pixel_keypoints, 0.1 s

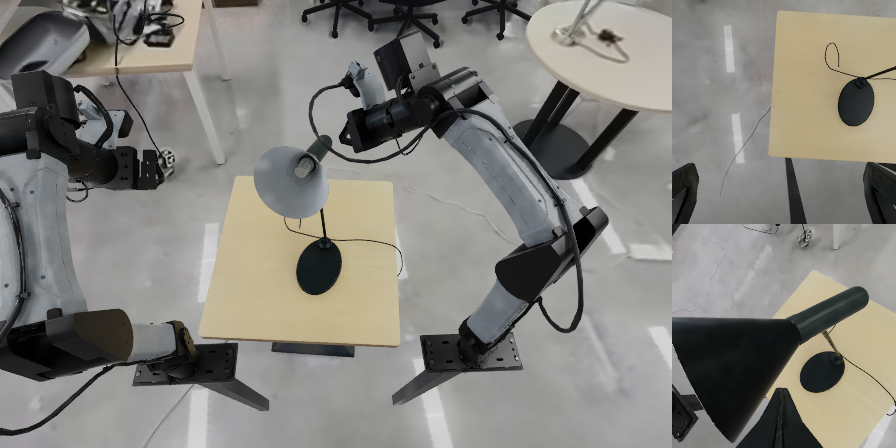R 17 -162 672, -62 6 79, 72 -37 59, 0. L -372 -85 654, -1 6 100, 100 -2 1, 98. Camera 1141, 1 -52 -85

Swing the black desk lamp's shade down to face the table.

R554341494502370493510366493 L252408500
